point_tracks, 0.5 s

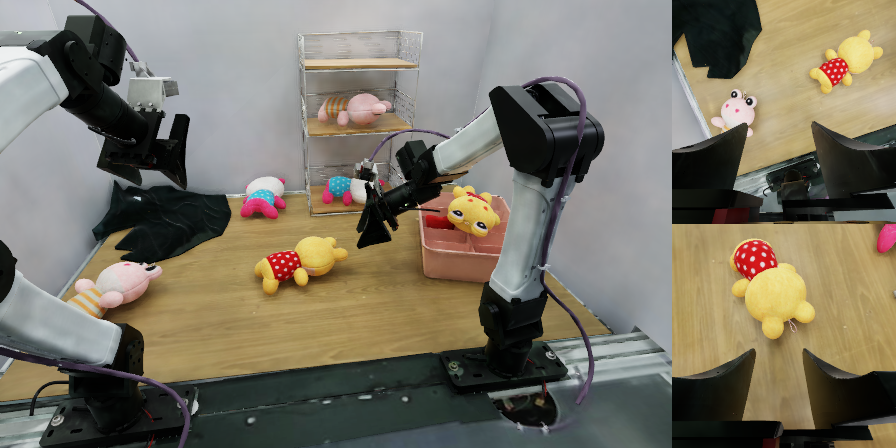R 56 23 823, -86 41 28, 3 -52 85, 59. L -303 -81 624, 13 27 95, 98 9 -16, 82. Camera 533, 0 -86 -50
0: (409.4, 211.5, 0.789)
1: (361.3, 243.8, 0.789)
2: (360.3, 224.9, 0.857)
10: (109.9, 142.9, 0.510)
11: (187.2, 179.0, 0.616)
12: (133.9, 174.7, 0.632)

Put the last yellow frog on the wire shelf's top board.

0: (402.2, 219.7, 0.792)
1: (354.4, 251.9, 0.792)
2: (353.9, 232.9, 0.859)
10: (109.9, 142.8, 0.510)
11: (187.2, 178.9, 0.616)
12: (133.9, 174.6, 0.632)
